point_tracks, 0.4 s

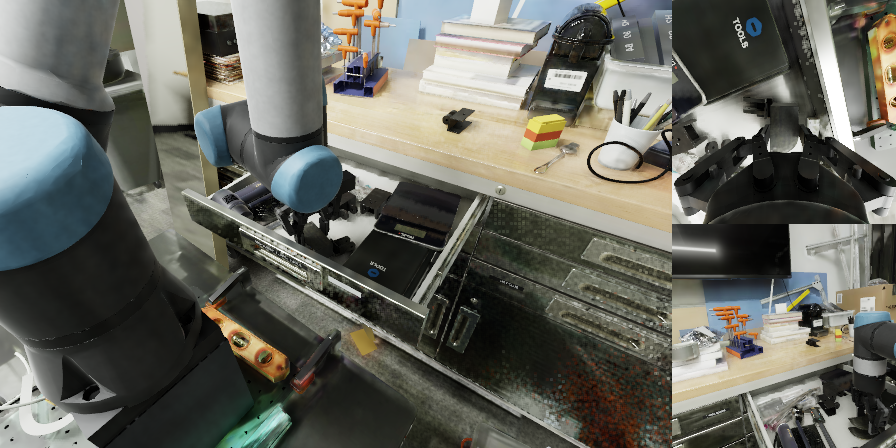R -48 18 663, 1 76 64, -81 38 -44, 46. Camera 339, -1 -76 -64
0: (308.2, 182.6, 0.585)
1: (325.8, 226.8, 0.677)
2: (298.2, 239.7, 0.648)

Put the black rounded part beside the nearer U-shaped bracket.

0: (307.6, 178.3, 0.578)
1: (316.5, 227.6, 0.661)
2: (306.9, 232.1, 0.651)
